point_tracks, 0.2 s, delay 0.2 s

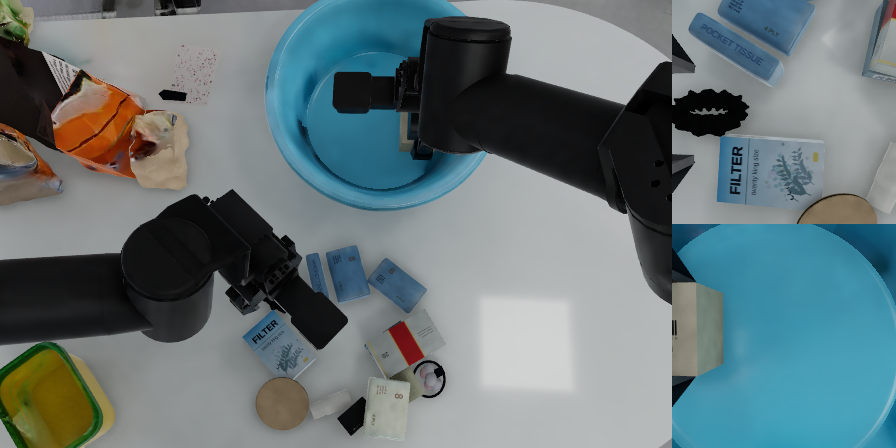R 125 -140 890, 2 12 99, 5 -99 12, 61. L -90 80 809, 1 30 95, -70 68 -21, 61. Camera 848, 0 -30 -95
0: (432.3, 102.9, 0.771)
1: (419.9, 155.5, 0.885)
2: (421.6, 102.3, 0.895)
10: (257.2, 262.4, 0.694)
11: (247.0, 304.9, 0.800)
12: (290.5, 262.7, 0.817)

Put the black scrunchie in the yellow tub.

0: (437.3, 92.2, 0.727)
1: (423.5, 152.9, 0.841)
2: (425.5, 89.6, 0.852)
10: (262.3, 267.4, 0.728)
11: (255.5, 305.1, 0.835)
12: (288.9, 270.4, 0.850)
